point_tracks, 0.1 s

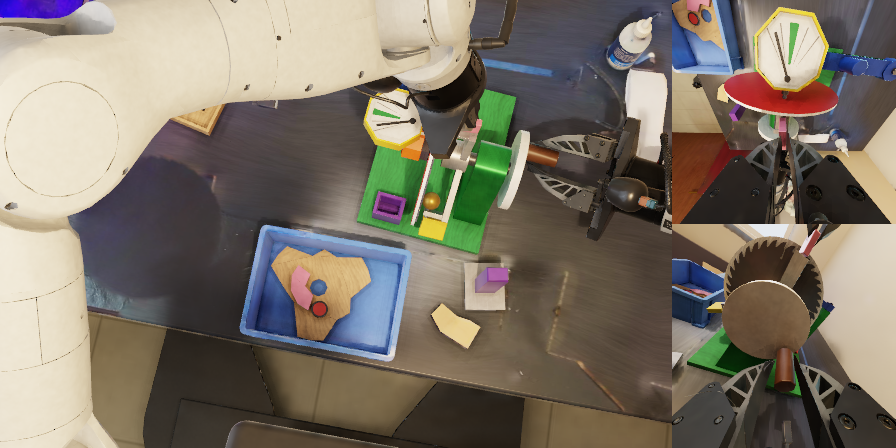R 246 -84 1004, -85 -34 41, 23 -93 -29, 30. L 143 -110 884, 36 28 89, 14 -96 24, 8. Camera 1068, 0 -23 -97
0: (633.9, 186.9, 0.955)
1: (530.3, 175.3, 1.012)
2: (542.6, 136.1, 0.997)
10: (440.9, 73.6, 0.777)
11: (470.2, 110.3, 0.887)
12: (467.4, 134.4, 0.880)

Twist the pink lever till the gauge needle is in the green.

0: (633.9, 186.7, 0.955)
1: (530.4, 174.9, 1.012)
2: (542.5, 136.2, 0.997)
10: (441.3, 68.6, 0.778)
11: (470.1, 115.9, 0.885)
12: (465.5, 132.6, 0.881)
